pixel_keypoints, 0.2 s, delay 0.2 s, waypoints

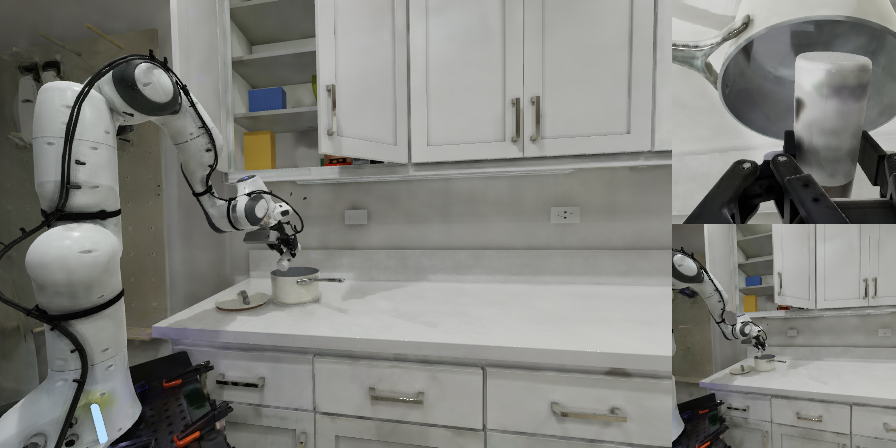R -187 121 1054, 29 78 55, -90 3 43, 45. Camera 342, -2 -100 -4

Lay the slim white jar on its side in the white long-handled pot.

R451524561461562551457562534
